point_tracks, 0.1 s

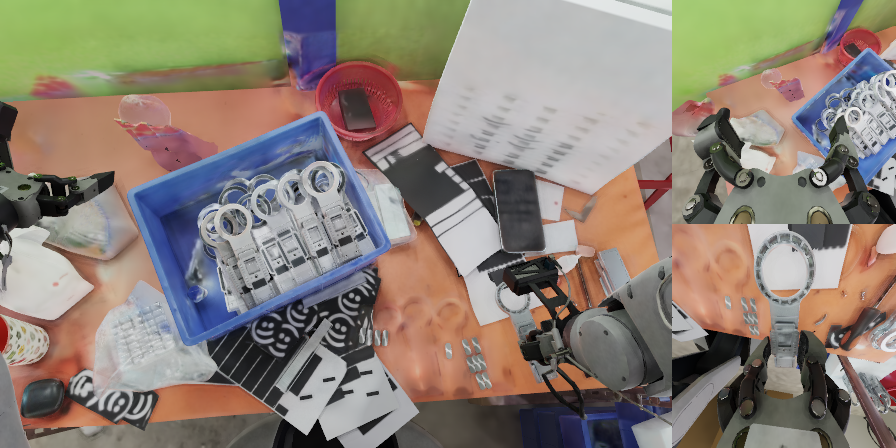R 308 184 751, -8 23 97, 96 -26 14, 38. L -343 -80 611, 20 -56 80, 96 27 -5, 121. Camera 851, 0 -30 -95
0: (578.3, 343.5, 0.635)
1: (517.9, 348.5, 0.747)
2: (551.6, 337.7, 0.755)
10: (-9.5, 212.3, 0.515)
11: (116.3, 175.3, 0.608)
12: (12.3, 146.4, 0.615)

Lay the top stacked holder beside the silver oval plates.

0: (556.4, 360.2, 0.665)
1: (509.8, 353.9, 0.782)
2: (534.2, 353.4, 0.783)
